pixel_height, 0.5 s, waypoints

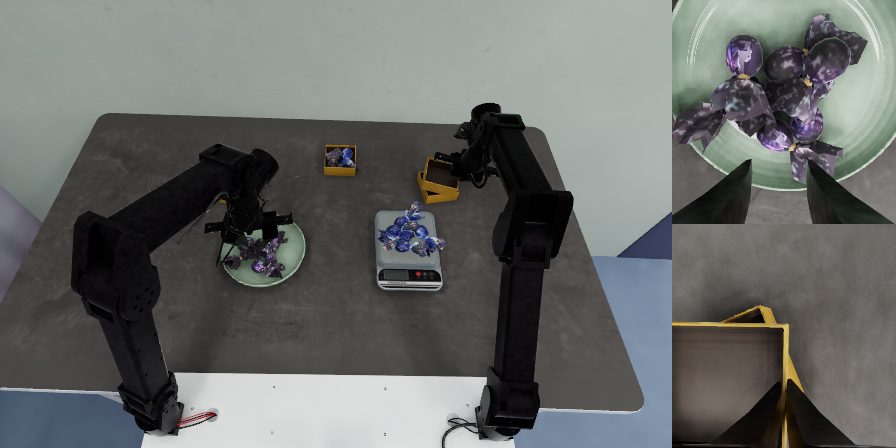R 314 768 653, -7 95 30, 96 14 -23, 3. L -170 726 431, -1 100 -2, 99 1 13, 31. Camera 827, 0 83 55, 100 0 0

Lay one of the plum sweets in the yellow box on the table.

R459172084500500498497 L263257081501452500499
